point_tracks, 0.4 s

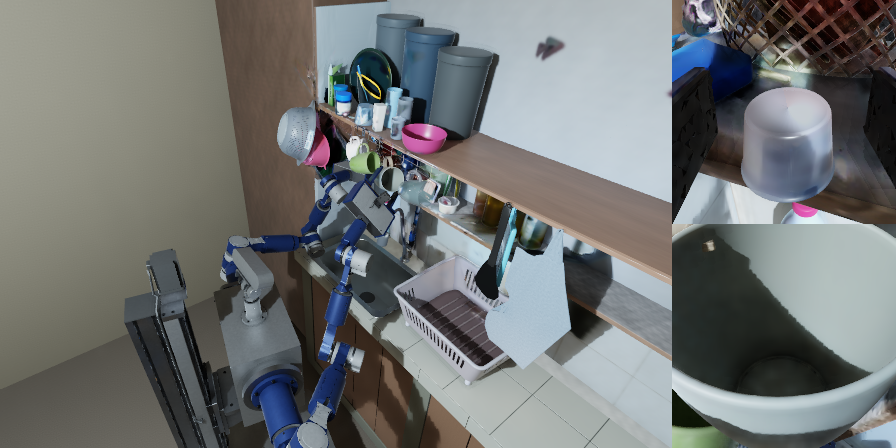R 163 -134 1270, 49 -70 52, 65 69 33, 86. L 149 -231 1644, 60 -27 76, 79 35 -50, 55. Base. Head 12 15. Camera 765, 0 -83 -56
0: (371.0, 207.4, 1.208)
1: (377.5, 169.0, 1.253)
2: (397.9, 193.4, 1.288)
10: (356.1, 172.3, 1.553)
11: (380.4, 169.9, 1.625)
12: (364.9, 164.8, 1.663)
base: (0.000, 0.000, 0.000)
head: (0.218, 0.270)

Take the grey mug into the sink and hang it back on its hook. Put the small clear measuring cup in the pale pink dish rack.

0: (371.0, 206.3, 1.208)
1: (378.2, 168.6, 1.254)
2: (397.5, 191.8, 1.287)
10: (356.4, 172.4, 1.555)
11: (379.9, 169.8, 1.629)
12: (365.8, 165.1, 1.663)
